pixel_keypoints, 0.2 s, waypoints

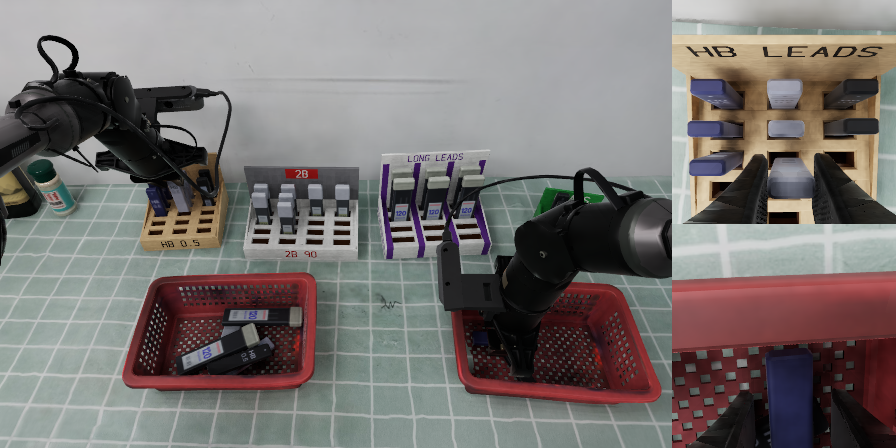R 207 144 584, 3 59 80, 8 -80 59, 31. L -249 -69 681, 0 28 96, 100 -5 1, 17. Camera 553, -2 -68 -73

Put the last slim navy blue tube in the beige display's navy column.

R685604502659695504654643499 L303377500341430500329431500
